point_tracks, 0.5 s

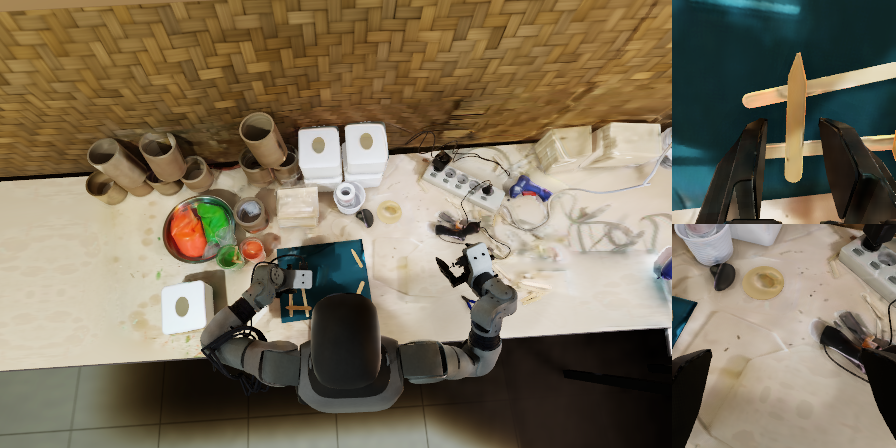R 297 75 908, -35 -51 79, 91 -38 16, 82. L -123 181 1071, 32 29 90, -2 95 -30, 30. Camera 1089, -1 -30 -95
0: (486.2, 284.3, 0.813)
1: (436.4, 261.7, 0.899)
2: (471.2, 245.8, 0.916)
10: (275.6, 278.4, 0.963)
11: (294.1, 293.2, 1.064)
12: (295.0, 276.5, 1.079)

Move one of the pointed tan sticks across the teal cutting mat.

10: (275.7, 278.7, 0.963)
11: (294.4, 288.7, 1.068)
12: (294.8, 282.0, 1.074)
